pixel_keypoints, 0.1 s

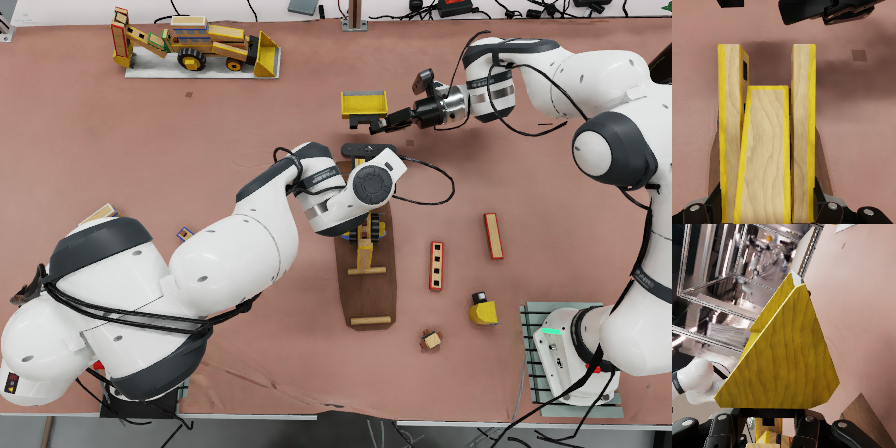R 99 -248 1043, -96 27 4, 3 -2 100, 41. L 74 -93 1041, 4 -8 100, 100 3 -3, 68. Camera 1057, -3 -31 -95

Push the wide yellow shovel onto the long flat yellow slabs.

R586345493541361515540364476 L530446500537447500520446499
